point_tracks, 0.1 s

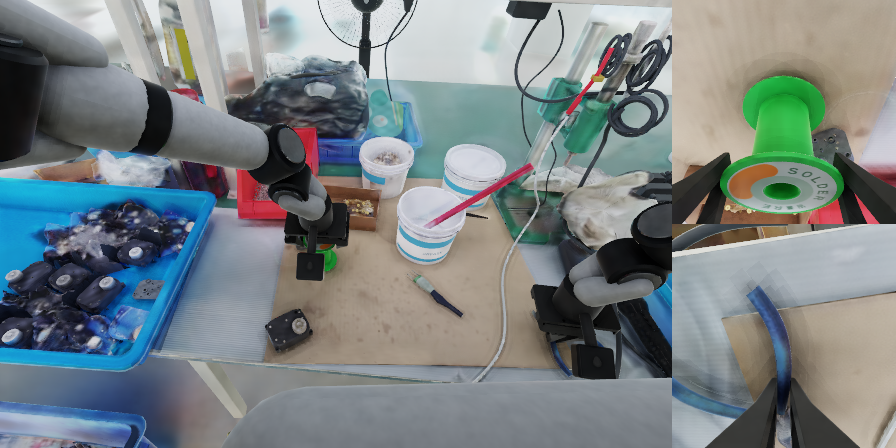R 363 187 555, 10 73 68, -97 -8 23, 8. L -30 35 637, 4 49 87, -100 -4 6, 63. Base. Camera 546, -1 -70 -72
0: (582.3, 293.9, 0.473)
1: (562.8, 337.0, 0.551)
2: (544.1, 334.4, 0.558)
10: (314.5, 208.7, 0.533)
11: (298.7, 241.1, 0.640)
12: (341.9, 243.1, 0.635)
base: (0.000, 0.000, 0.000)

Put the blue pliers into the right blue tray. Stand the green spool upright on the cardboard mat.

0: (573.8, 281.3, 0.473)
1: (552.6, 325.3, 0.553)
2: (539.2, 323.5, 0.558)
10: (313.7, 205.8, 0.528)
11: (308.1, 239.5, 0.633)
12: (330.6, 240.5, 0.631)
